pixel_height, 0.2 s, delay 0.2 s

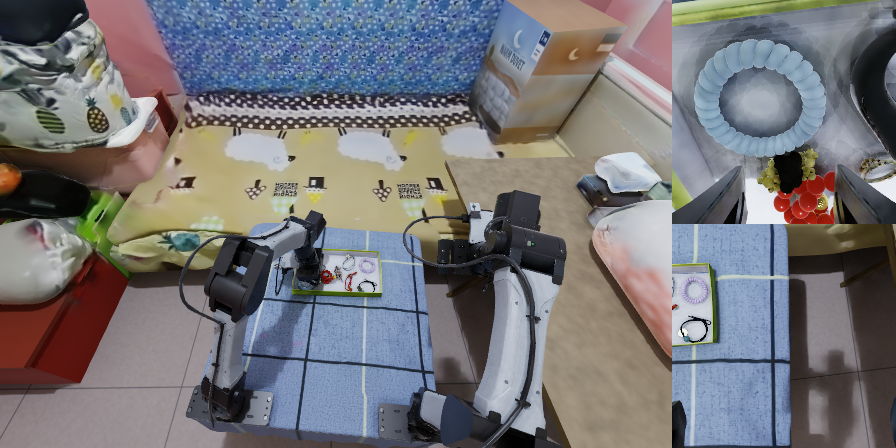R 289 542 344, 5 87 49, 100 -1 -8, 98. L -45 839 463, 20 98 -4, 11 2 99, 44. Camera 869, 2 78 63, 100 -2 0

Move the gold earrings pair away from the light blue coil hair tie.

R463260328500500500500 L317280018499500501499
